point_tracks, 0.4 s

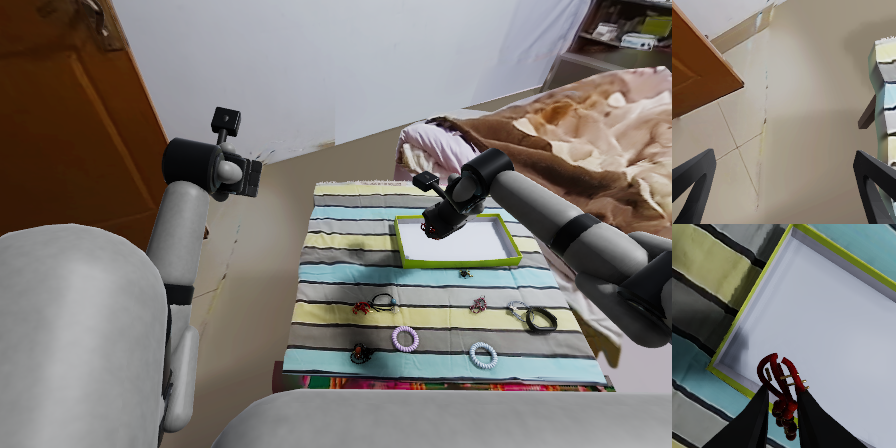R 222 18 766, -18 45 88, 84 -40 37, 17. L -215 -99 666, -12 -10 99, 98 17 14, 89. Base. Camera 659, 1 -69 -72
0: (458.1, 206.1, 0.661)
1: (426.2, 235.0, 0.760)
2: (438.0, 228.5, 0.773)
10: (214.5, 171.1, 0.548)
11: (256.1, 179.7, 0.674)
12: (200.7, 169.3, 0.659)
base: (0.000, 0.000, 0.000)

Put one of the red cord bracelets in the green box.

0: (447.4, 219.1, 0.694)
1: (418.5, 242.3, 0.796)
2: (429.9, 238.3, 0.806)
10: (214.5, 171.2, 0.548)
11: (256.1, 179.8, 0.674)
12: (200.7, 169.3, 0.659)
